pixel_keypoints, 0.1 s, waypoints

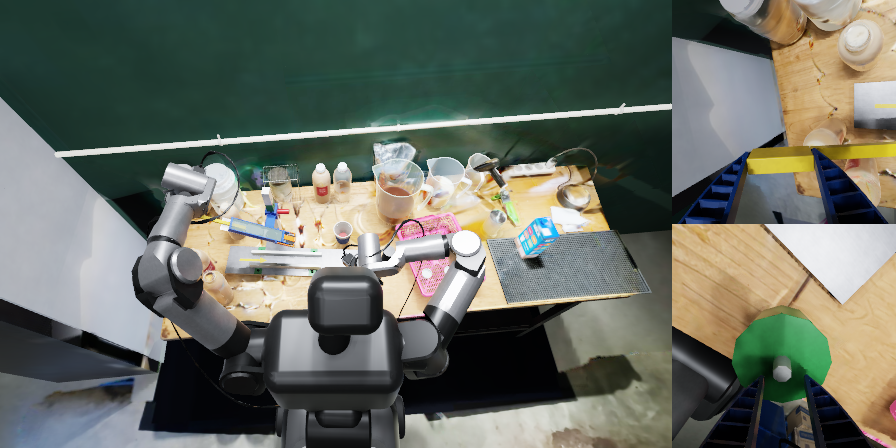R 103 239 1274, -1 48 88, 76 -57 32, 34. L -484 -43 1149, -41 21 89, 90 26 35, 55. Camera 1344, -2 -51 -86

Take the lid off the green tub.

R531587515522611512535595515 L353465500361484497342476502
